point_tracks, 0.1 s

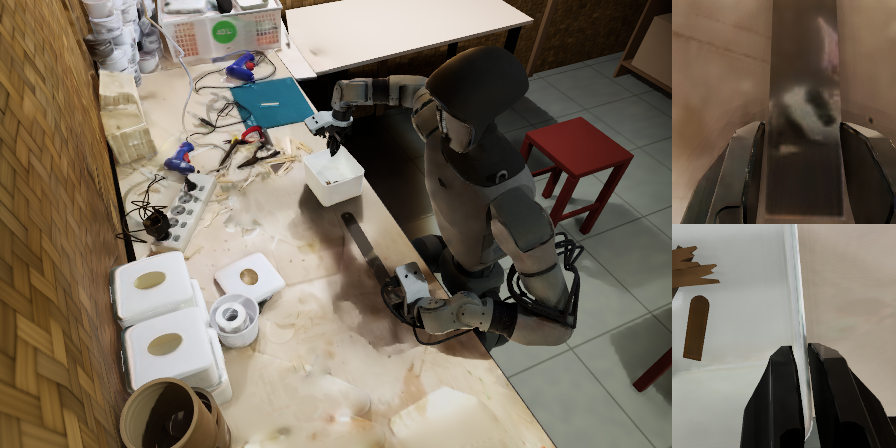R -11 -193 1265, -22 74 63, -39 -66 64, 6. L 134 165 1005, -27 -1 96, 93 -27 26, 32. Camera 855, 0 -68 -73
0: (342.3, 111.6, 1.189)
1: (333.9, 154.4, 1.257)
2: (330.2, 149.0, 1.273)
10: (424.7, 312.2, 0.889)
11: (410.0, 297.7, 1.011)
12: (388.2, 305.3, 0.998)

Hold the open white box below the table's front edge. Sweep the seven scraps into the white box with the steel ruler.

0: (342.2, 110.9, 1.189)
1: (332.7, 153.0, 1.258)
2: (329.9, 148.7, 1.271)
10: (424.7, 312.2, 0.889)
11: (403.4, 300.0, 1.007)
12: (395.0, 303.0, 1.002)
